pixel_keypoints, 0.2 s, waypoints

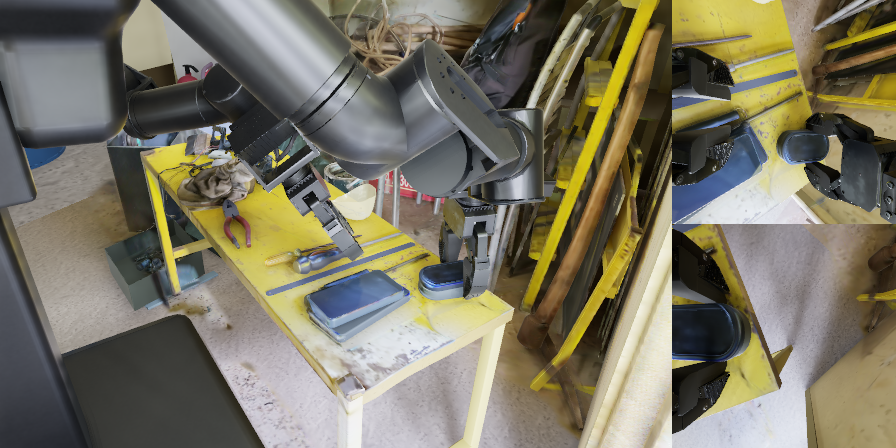R 209 102 869, 0 86 51, 20 50 -85, 62. L 28 35 868, 55 68 48, 20 45 -87, 32. Camera 535, 0 -86 -51

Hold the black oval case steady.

R630499500613571497630609503 L509474488556568464546527500
